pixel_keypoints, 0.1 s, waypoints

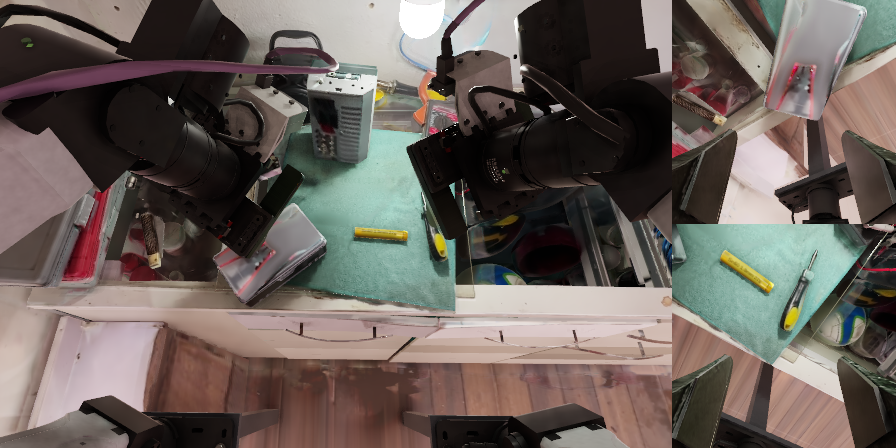R 151 -30 437, -23 -4 97, 88 -45 19, 86. L -126 -9 443, 16 14 98, 79 57 -21, 87. Camera 567, -2 -43 -90

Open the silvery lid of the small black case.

R746460467622500486704452476 L379476585453541566394462561
